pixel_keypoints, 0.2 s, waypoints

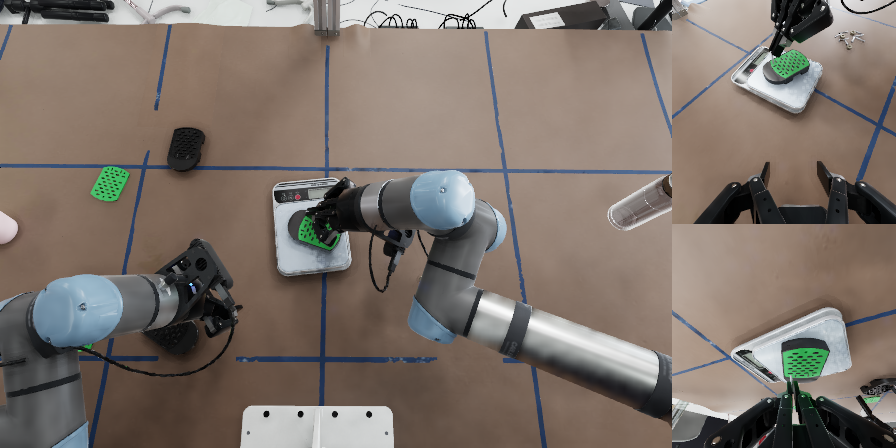R -43 -19 754, -62 4 79, -36 88 -32, 6. L -200 126 728, 29 10 95, 59 77 -26, 71. Camera 786, 1 -33 -94

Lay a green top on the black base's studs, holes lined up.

R519480504479479502476493505 L349610500404631501380575499
